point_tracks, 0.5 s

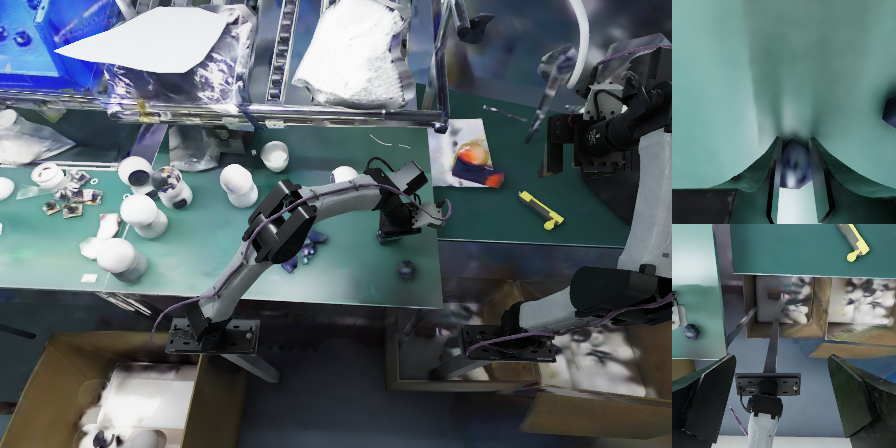R 446 -103 692, 2 2 100, 100 2 -2, 87. L 162 29 975, 45 47 76, -11 87 -48, 25. Camera 886, -1 -49 -87
0: (613.6, 158.1, 0.573)
1: (538.8, 170.1, 0.694)
2: (594.9, 170.9, 0.691)
10: (379.9, 212.7, 0.884)
11: (395.4, 242.1, 0.964)
12: (395.9, 227.3, 0.986)

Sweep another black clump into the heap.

0: (613.6, 158.1, 0.572)
1: (538.8, 170.2, 0.693)
2: (594.8, 170.9, 0.691)
10: (351.1, 210.7, 0.883)
11: (367.2, 241.5, 0.963)
12: (368.8, 226.6, 0.986)
